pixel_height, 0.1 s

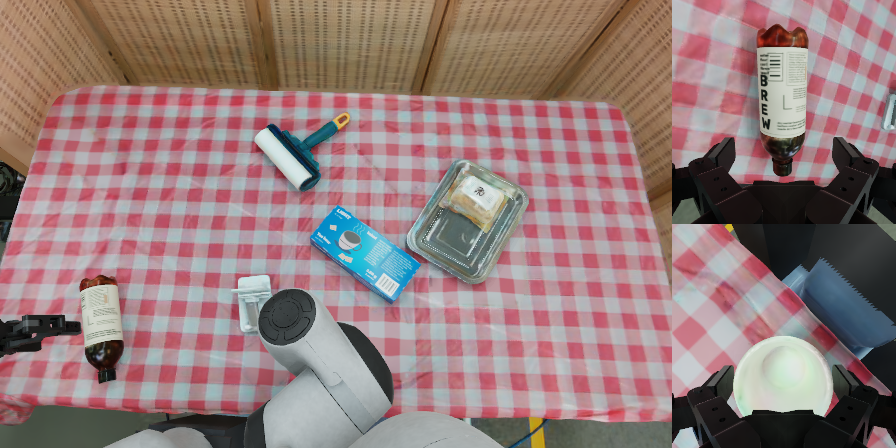R 7 807 18, 17 97 -17, -72 1 -70, 85. L -459 750 76, 37 92 10, 89 -38 25, 85. Camera 874, 1 94 35, 100 -1 0

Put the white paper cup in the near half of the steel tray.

R335374067500500500483 L056337124500500500499
